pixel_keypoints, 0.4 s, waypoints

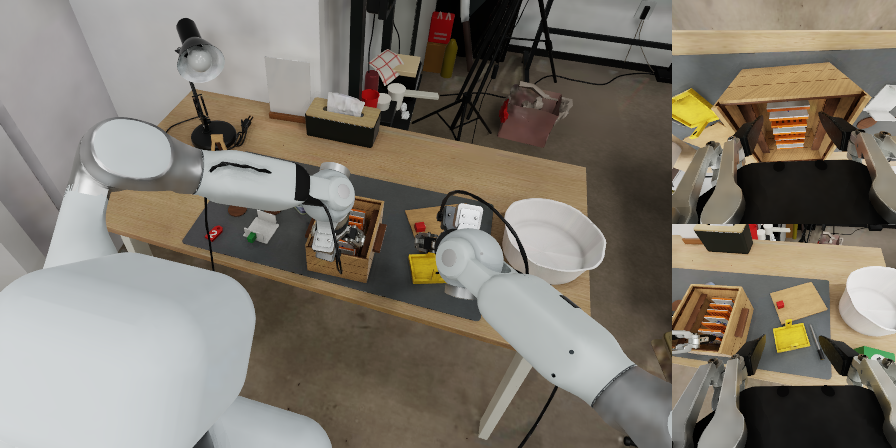R 228 41 991, 10 -1 99, 99 13 -10, 75. L 10 46 1118, 10 30 95, -97 -20 16, 75. Camera 968, 0 -66 -75

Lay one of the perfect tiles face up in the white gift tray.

R612533500582524500628533500 L499519524488534521522545522
